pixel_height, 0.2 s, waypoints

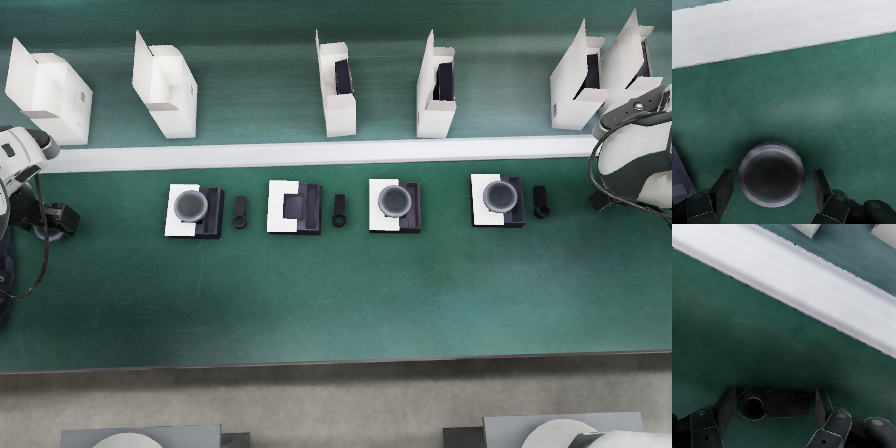R 462 843 310, 0 100 0, 89 0 46, 70. L -460 832 251, 1 100 -2, 99 -1 -14, 70. Camera 852, 0 96 29, 100 0 0

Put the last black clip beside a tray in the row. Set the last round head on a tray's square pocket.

R615195011500499500467 L051225015502500500465
